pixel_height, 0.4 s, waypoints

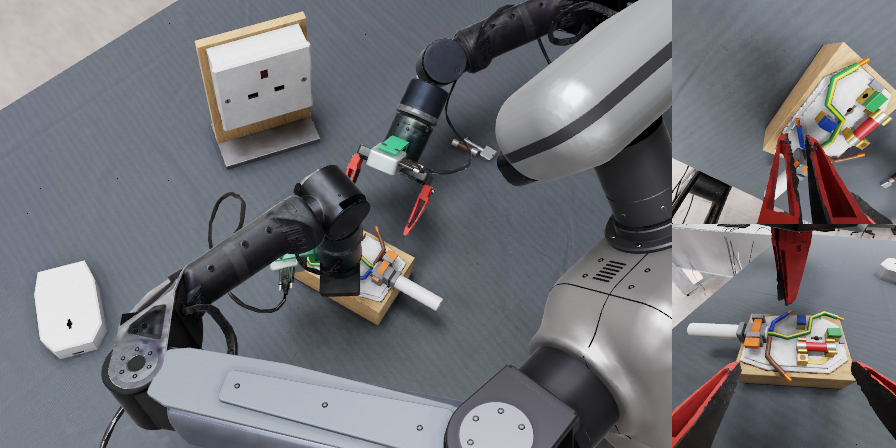R 56 1038 595, -41 50 -76, -88 1 47, 93. L 12 1037 500, 6 99 9, 1 -9 100, 13. Camera 1132, 0 87 49, 100 0 0

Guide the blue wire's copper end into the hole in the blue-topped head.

R375216094500500500501 L354271096495487502501
